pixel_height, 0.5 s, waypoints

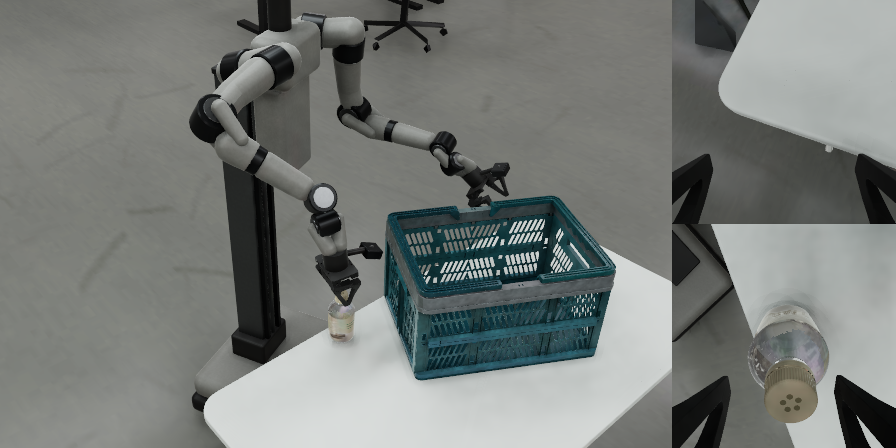R 11 1121 1354, 11 99 5, 41 0 -91, 64. L 478 1191 1851, 70 67 -23, -46 19 -86, 89. Base. Camera 1250, 0 56 83, 100 0 0

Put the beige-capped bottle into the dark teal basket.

R341294129499500500457 B500500500
